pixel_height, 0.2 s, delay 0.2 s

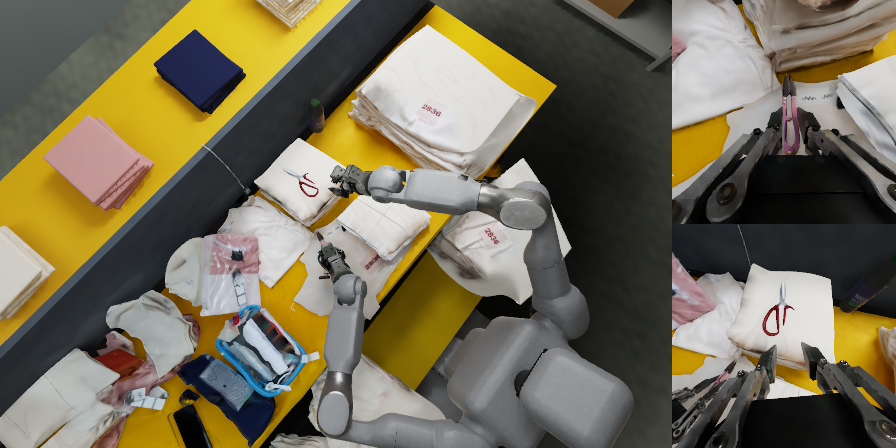R -14 1214 396, -51 82 27, 37 -7 93, 38. L -43 1375 202, -31 75 58, 88 -1 47, 21. Camera 1428, 0 98 20, 100 0 0

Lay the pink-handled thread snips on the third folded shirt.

R332184215500500500501 L324242104502500501479
